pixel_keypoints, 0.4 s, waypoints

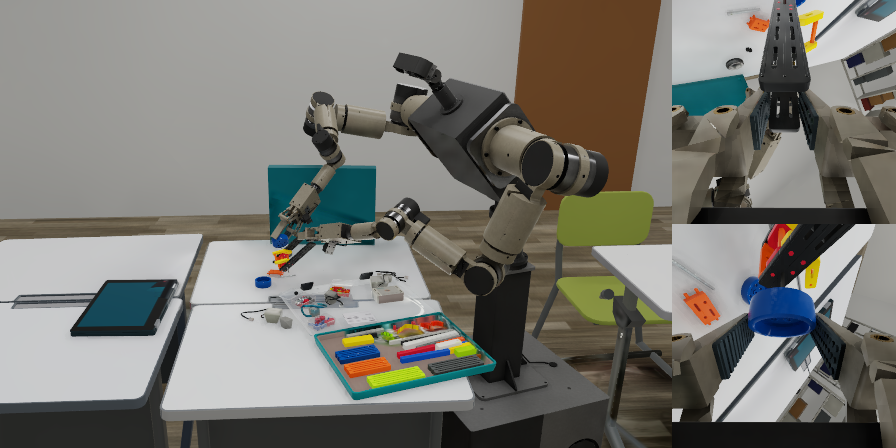R -170 46 1938, -55 78 -30, -20 -47 -86, 48. L -83 36 1846, -67 8 74, -74 -17 -65, 23. Camera 833, 0 -94 -34

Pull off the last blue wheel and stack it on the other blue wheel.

R463477501442530500438517503 L505518496474519501479522492
